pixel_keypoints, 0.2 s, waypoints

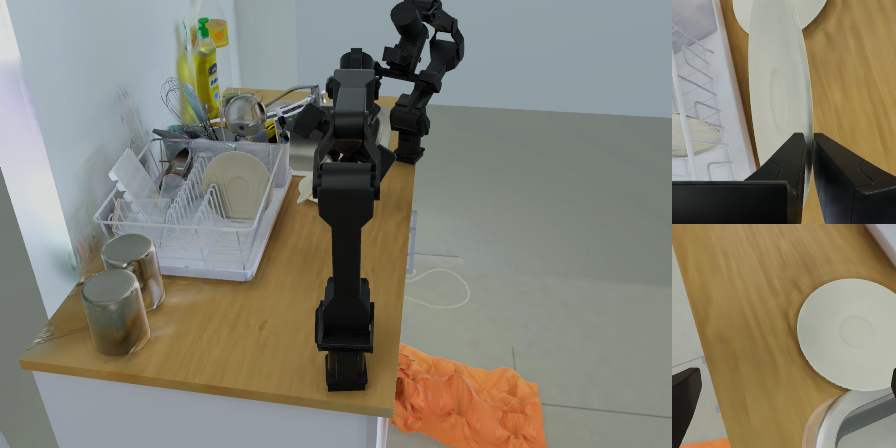R 121 -266 1493, -34 94 -10, -87 -27 41, 86. L 3 -117 1240, -15 37 91, 84 53 -8, 2. Camera 794, 0 -83 -55

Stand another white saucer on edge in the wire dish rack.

R570252499575331500532317500 L490296473482364470474363466
